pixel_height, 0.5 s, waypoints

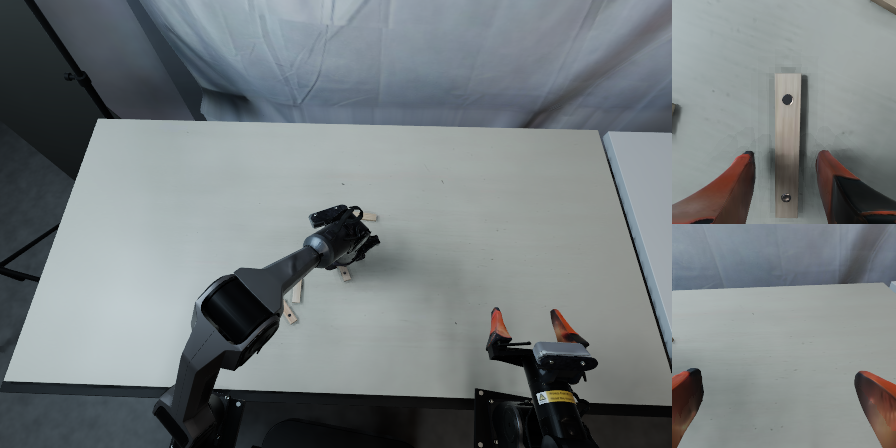R 339 696 127, 4 30 95, 100 6 -6, 99. L 4 844 291, -6 99 11, 94 2 33, 37. Camera 872, -1 91 41, 100 1 0

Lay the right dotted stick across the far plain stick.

L340260010500500500498
